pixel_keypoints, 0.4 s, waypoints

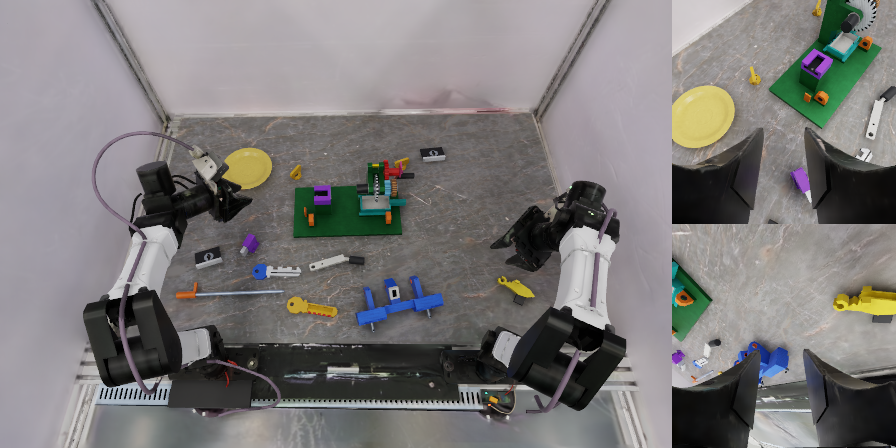R 371 59 894, -14 8 99, 69 72 4, 43. L -215 -71 928, 74 -40 54, 64 67 -38, 40. Camera 962, -3 -48 -88

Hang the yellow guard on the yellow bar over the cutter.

R703610513678587518705608498 L358485500415468499398441501
